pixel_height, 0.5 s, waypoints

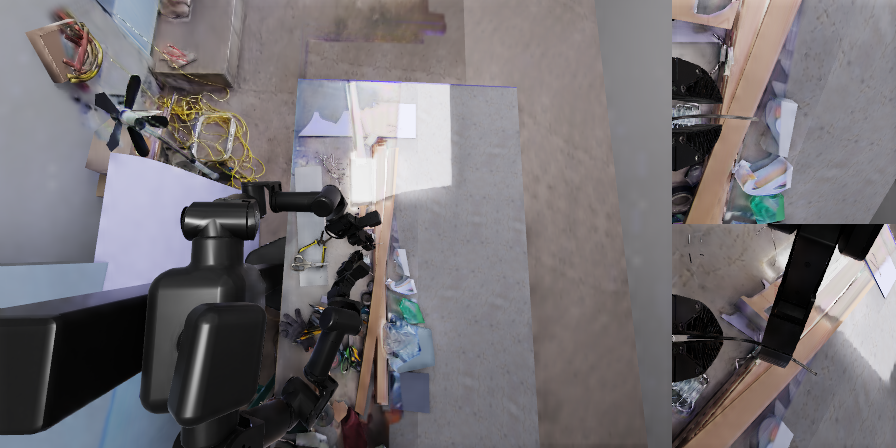R 101 976 -10, 38 73 57, 74 13 -66, 3. L 153 951 31, 58 76 -30, 8 -41 -91, 20. Camera 1107, 0 99 13, 100 0 0

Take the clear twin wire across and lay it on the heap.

R359254131500500500497 L372245153500501499480
